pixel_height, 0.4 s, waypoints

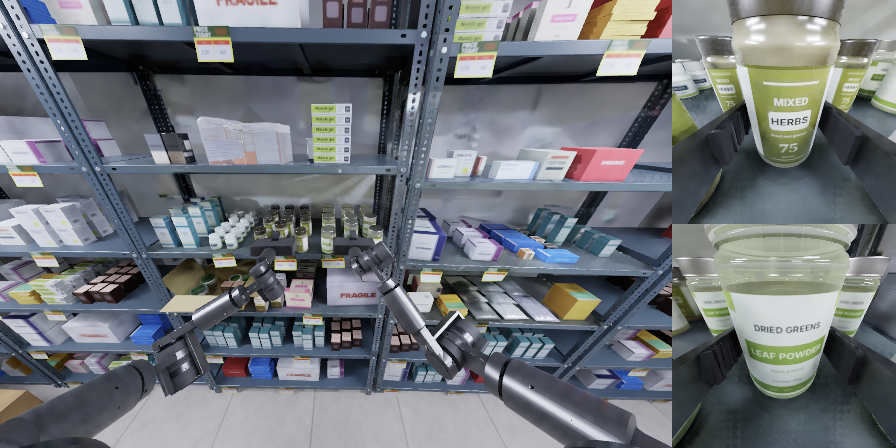R 71 442 764, 0 18 98, 100 0 0, 65. L -251 442 758, -3 17 98, 100 0 3, 55. Base. Camera 496, 0 45 89, 100 0 0

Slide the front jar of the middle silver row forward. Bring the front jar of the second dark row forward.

R351238053500500500493 L281238052500501500494 B500500499
